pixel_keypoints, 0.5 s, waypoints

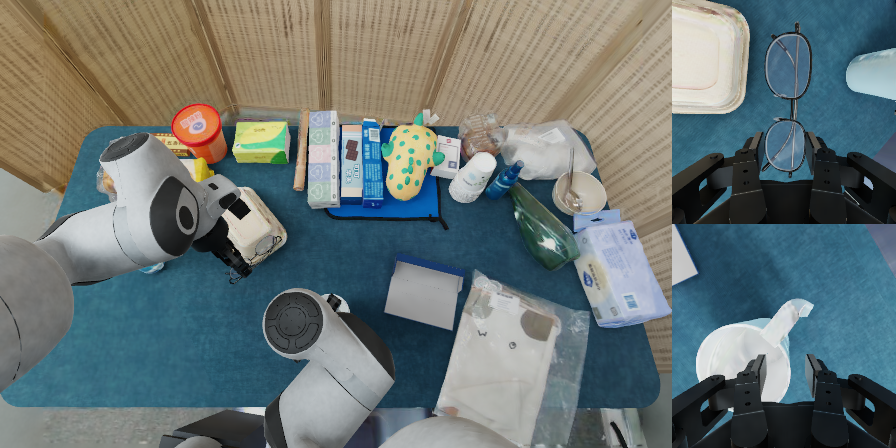R -34 209 722, 4 30 95, -59 78 -22, 36. L -199 82 738, 25 57 79, 68 47 -56, 36. Camera 845, 0 -37 -93

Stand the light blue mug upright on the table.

R477650458492635465474671464 L373513499406564514401556486
